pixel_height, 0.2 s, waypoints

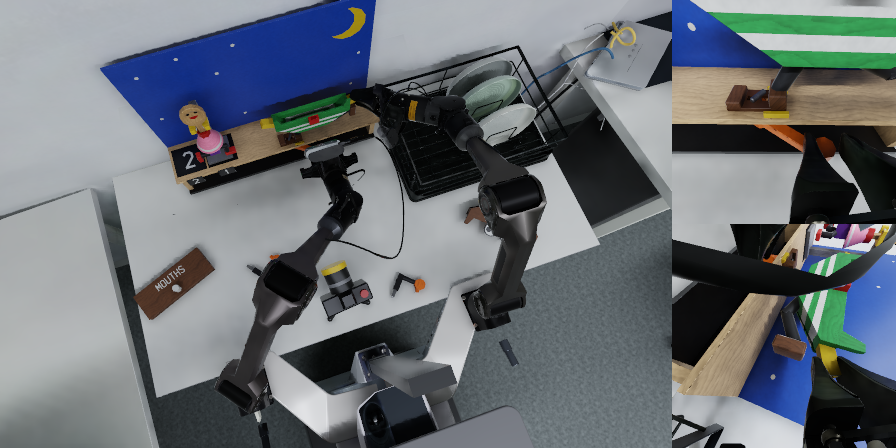R 46 856 555, -89 26 38, -32 -94 -11, 16. L -40 977 483, -28 44 86, 95 0 31, 31. Camera 1080, 0 96 28, 100 0 0

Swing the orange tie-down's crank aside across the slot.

R357097224500500500484 L323147100501500502501
